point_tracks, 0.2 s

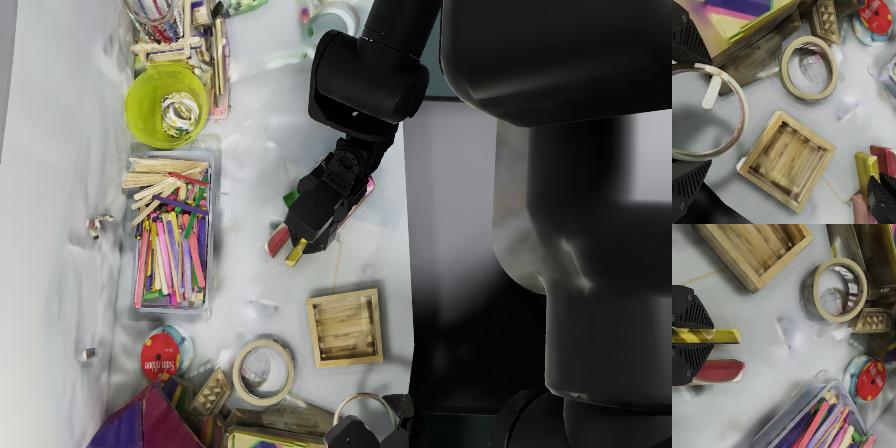R -48 26 1093, -30 53 80, -80 -60 9, 13. L 40 282 993, -23 -10 97, 75 -66 10, 86. Camera 1131, 0 -15 -99
0: (327.6, 197.7, 0.997)
1: (313.7, 247.3, 1.091)
2: (296.6, 234.4, 1.095)
10: (389.8, 461.1, 0.877)
11: (392.1, 398.6, 0.998)
12: (336.1, 450.6, 0.988)

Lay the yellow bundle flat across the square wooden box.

0: (323.4, 199.9, 0.988)
1: (306.5, 247.3, 1.083)
2: (295.8, 239.2, 1.085)
10: (389.8, 461.3, 0.877)
11: (388.4, 402.2, 0.998)
12: (340.0, 447.1, 0.988)
